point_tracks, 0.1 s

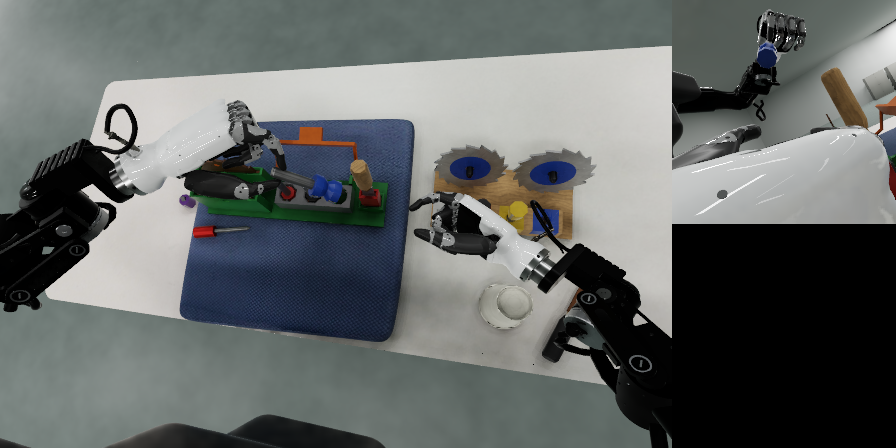R 113 -5 558, -97 -17 -17, 1 -74 68, 40, tips -36 116 223, -29 171 204, -40 120 159, -60 125 150, -80 130 142. L -63 -58 461, 91 40 11, 41 -83 -38, 11, tips 36 131 220, 33 159 207, 41 123 159, 61 128 151, 82 135 145. Camera 745, -20 -25 -95
0: (491.5, 234.9, 0.579)
1: (418.3, 236.7, 0.538)
2: (412.9, 205.7, 0.579)
3: (-0.036, 0.116, 0.223)
4: (-0.029, 0.171, 0.204)
5: (-0.040, 0.120, 0.159)
6: (-0.060, 0.125, 0.150)
7: (-0.080, 0.130, 0.142)
10: (184.9, 131.8, 0.448)
11: (287.2, 163.3, 0.455)
12: (277.8, 186.4, 0.467)
13: (0.036, 0.131, 0.220)
14: (0.033, 0.159, 0.207)
15: (0.041, 0.123, 0.159)
16: (0.061, 0.128, 0.151)
17: (0.082, 0.135, 0.145)

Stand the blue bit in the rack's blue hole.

0: (491.6, 234.9, 0.579)
1: (418.5, 238.1, 0.536)
2: (412.7, 204.6, 0.580)
4: (-0.030, 0.171, 0.204)
10: (197.6, 143.3, 0.461)
11: (295.4, 175.7, 0.466)
12: (289.8, 190.4, 0.474)
